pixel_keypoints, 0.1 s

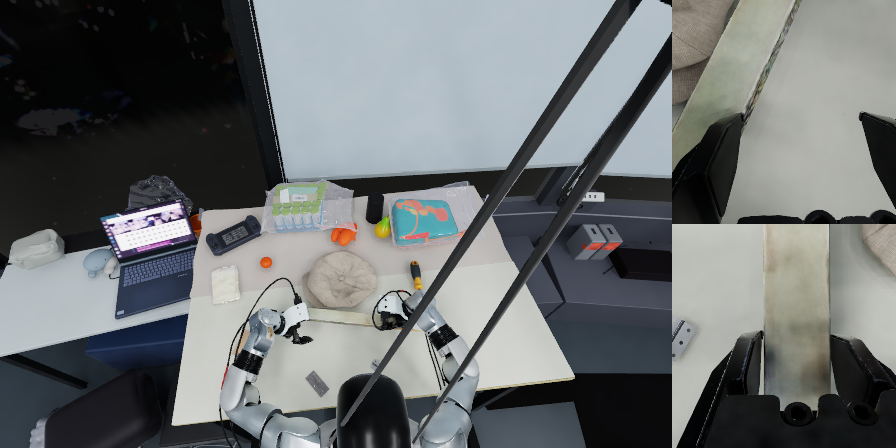R 145 297 987, -53 51 68, 10 -76 64, 37. L -85 310 954, 64 32 70, 30 73 -61, 65. Camera 1034, -2 -63 -77

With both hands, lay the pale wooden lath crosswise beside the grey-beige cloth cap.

R564624514539654514538635504 L444640506475668507471633501
